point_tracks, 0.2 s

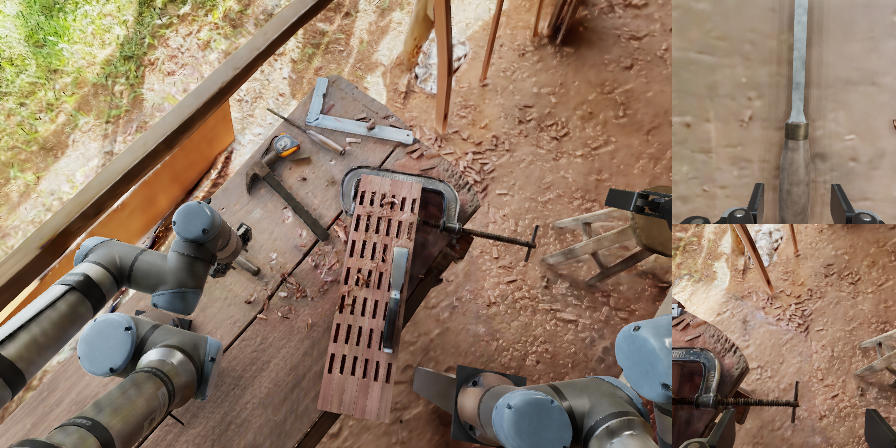R 480 -36 636, 8 -18 98, 98 18 -5, 87. L -243 83 983, 0 28 96, 55 -80 24, 49. Camera 1013, 0 -28 -96
0: (697.7, 212.6, 0.518)
1: (602.8, 195.4, 0.638)
2: (671.1, 207.6, 0.633)
10: (224.5, 246.4, 0.868)
11: (246.0, 246.3, 0.991)
12: (228.9, 269.1, 0.975)

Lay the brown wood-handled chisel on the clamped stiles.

0: (697.7, 212.6, 0.518)
1: (602.6, 195.4, 0.638)
2: (671.4, 207.6, 0.633)
10: (225.2, 247.4, 0.874)
11: (246.5, 247.2, 0.997)
12: (229.4, 270.0, 0.981)
